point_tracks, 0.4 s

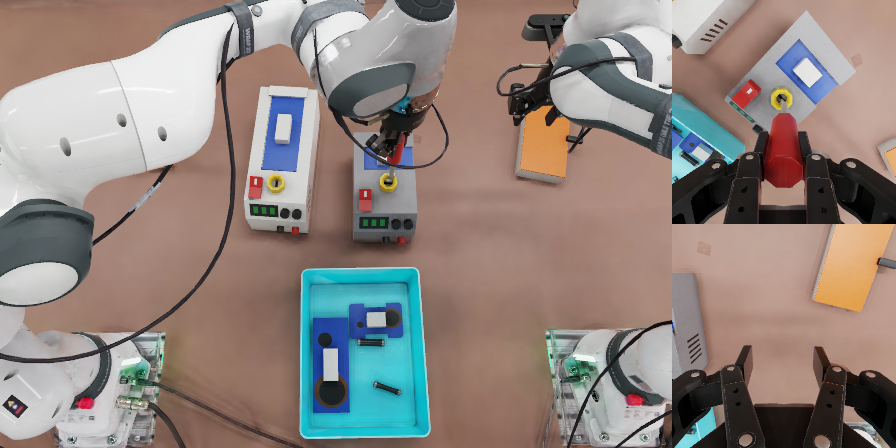R 364 -192 876, 1 32 95, 100 -1 -1, 54. L 107 -140 848, 4 30 95, 70 -69 19, 27. Camera 1054, -1 -32 -95
0: (562.2, 80.3, 0.763)
1: (513.4, 120.2, 0.876)
2: (553.8, 119.8, 0.876)
10: (402.4, 109.8, 0.734)
11: (405.0, 136.9, 0.853)
12: (387.2, 154.0, 0.844)

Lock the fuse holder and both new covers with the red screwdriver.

0: (562.2, 80.3, 0.763)
1: (513.3, 120.2, 0.876)
2: (553.9, 119.8, 0.876)
10: (401.3, 111.0, 0.737)
11: (398.4, 143.2, 0.853)
12: (390.7, 150.5, 0.849)
